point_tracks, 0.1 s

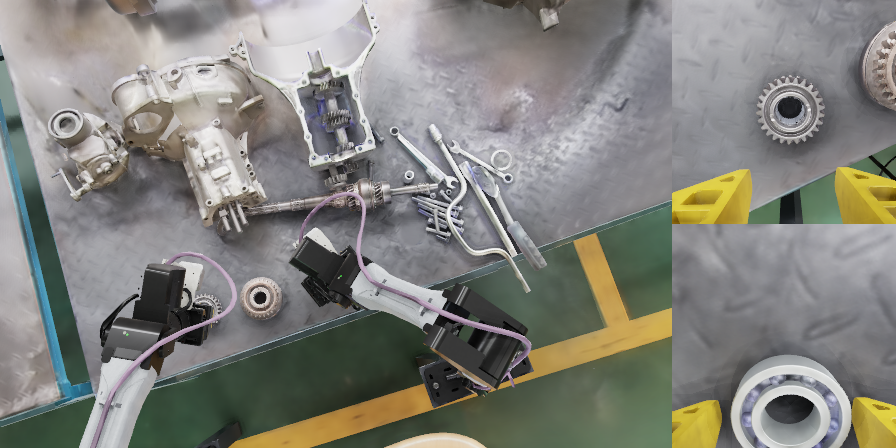R -9 102 1177, -15 3 99, 77 -62 13, 66. L -264 161 1040, 3 -1 100, 99 14 -3, 42. Camera 1187, 0 -21 -98
0: (340.6, 278.2, 1.058)
1: (314.9, 287.9, 1.171)
2: (347.7, 261.2, 1.182)
10: (167.0, 326.0, 0.920)
11: (205.4, 316.4, 1.039)
12: (171.4, 311.2, 1.041)

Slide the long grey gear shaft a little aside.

0: (343.3, 271.7, 1.031)
1: (314.3, 286.5, 1.143)
2: (353.9, 250.7, 1.156)
10: (166.9, 326.1, 0.920)
11: (205.3, 316.6, 1.039)
12: (171.5, 311.4, 1.041)
